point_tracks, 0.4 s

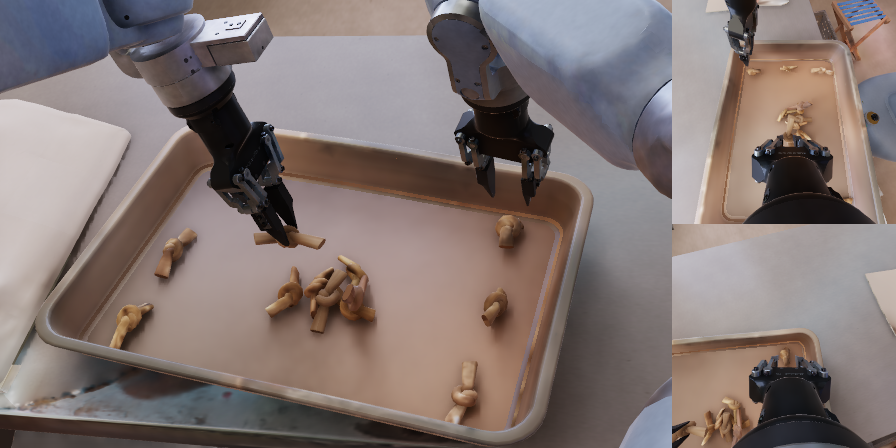R 186 -32 928, 23 53 82, 88 24 -40, 37. L -52 7 918, 41 72 56, -32 69 -65, 22. Camera 705, -11 -72 -69
0: (502.2, 123.4, 0.830)
1: (484.8, 187.6, 0.940)
2: (536.5, 199.9, 0.917)
10: (233.0, 142.4, 0.851)
11: (279.8, 244.4, 0.905)
12: (294.1, 216.8, 0.932)

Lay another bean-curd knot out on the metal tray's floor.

0: (420.1, 155.7, 0.787)
1: (405.2, 220.2, 0.896)
2: (461.3, 229.0, 0.878)
10: (190.5, 115.2, 0.864)
11: (256.1, 200.3, 0.931)
12: (253.8, 176.2, 0.957)
